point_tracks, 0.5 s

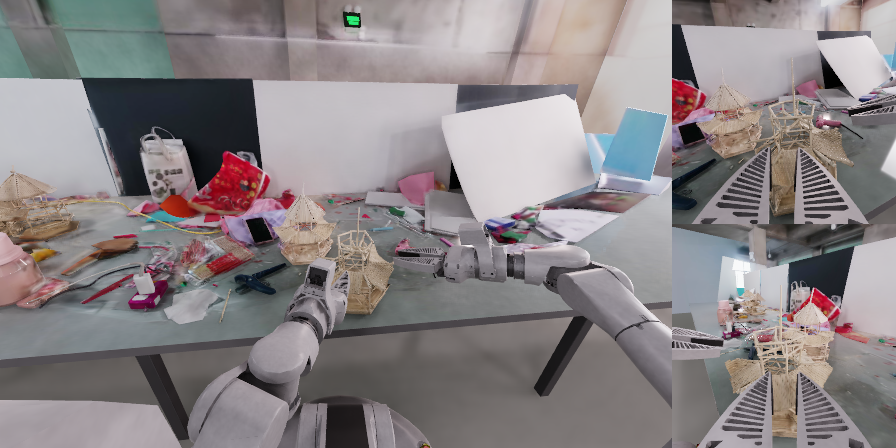R 174 88 719, -84 0 55, 50 -40 77, 31. L 1 122 657, 23 -20 95, 96 21 -19, 31. Base. Camera 583, 0 -89 -46
0: (449.6, 260.6, 0.654)
1: (398.3, 262.2, 0.700)
2: (404.4, 252.7, 0.739)
10: (323.0, 296.9, 0.543)
11: (346.8, 276.9, 0.653)
12: (326.5, 271.7, 0.662)
base: (0.000, 0.000, 0.000)

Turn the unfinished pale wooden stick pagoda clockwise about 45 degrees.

0: (446.8, 261.5, 0.658)
1: (395.9, 263.3, 0.704)
2: (402.2, 253.5, 0.744)
10: (323.7, 296.9, 0.550)
11: (347.2, 277.2, 0.659)
12: (326.9, 272.0, 0.669)
base: (0.006, 0.001, -0.001)
